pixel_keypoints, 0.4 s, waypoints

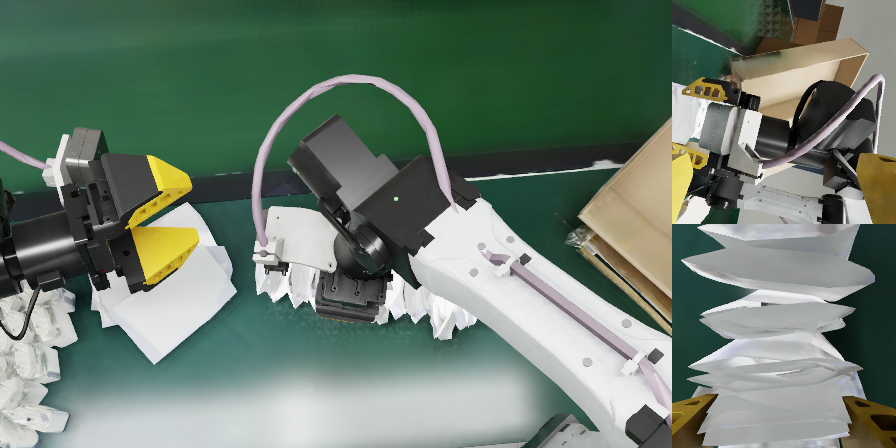R 4 49 723, -25 27 93, 12 -95 30, 57. L -137 -10 601, 92 -28 29, 11 -50 -86, 85. Camera 804, 0 -30 -95

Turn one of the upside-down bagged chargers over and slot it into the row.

R536530513499618513508523510 L205543500340432497350528503
